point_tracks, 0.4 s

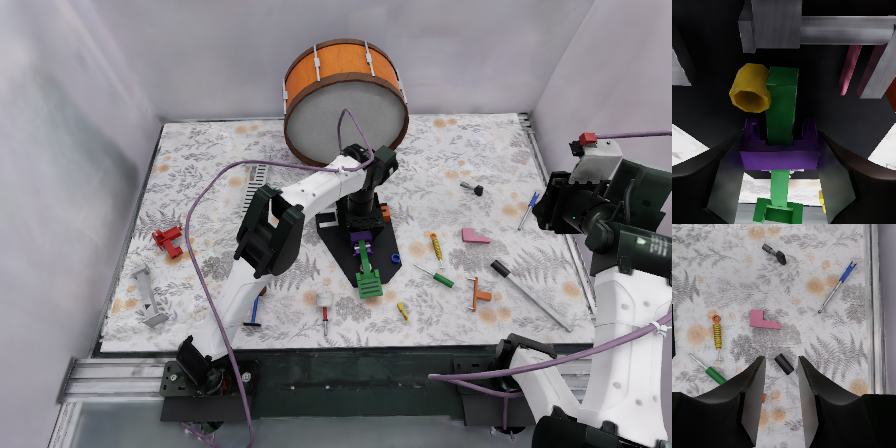R 390 -31 697, 0 -41 91, 100 -2 -1, 25. L 61 33 944, 1 50 87, 99 -12 6, 53. Camera 853, -2 -51 -86
0: (585.5, 235.7, 0.588)
1: (534.3, 207.2, 0.697)
2: (558.8, 206.8, 0.697)
10: (363.0, 212.2, 0.839)
11: (374.7, 235.6, 0.946)
12: (346.1, 239.1, 0.941)

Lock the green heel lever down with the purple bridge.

0: (585.5, 235.6, 0.588)
1: (534.2, 207.3, 0.697)
2: (558.6, 206.8, 0.697)
10: (363.0, 214.0, 0.836)
11: (375.5, 238.4, 0.940)
12: (347.5, 241.9, 0.937)
